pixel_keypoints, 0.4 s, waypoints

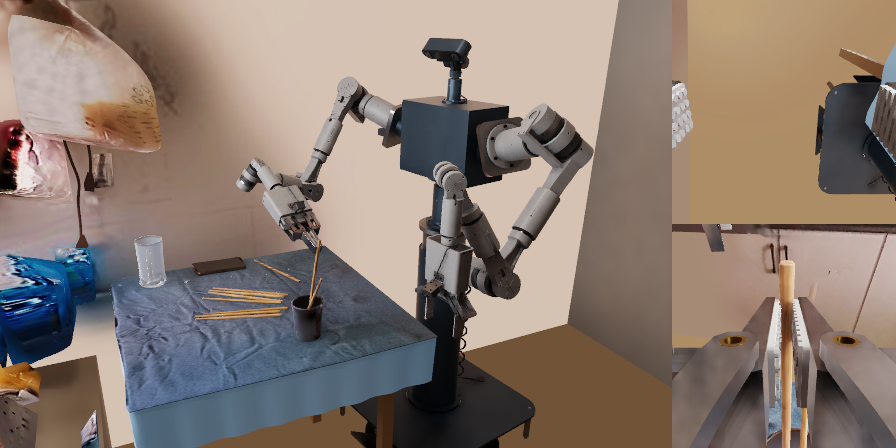R -51 53 1383, 50 67 -55, -84 21 -50, 6. L 230 223 1222, -1 94 35, -56 -29 78, 81. Camera 794, 0 -94 -34

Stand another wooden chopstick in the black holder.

R460510517485557517479560520
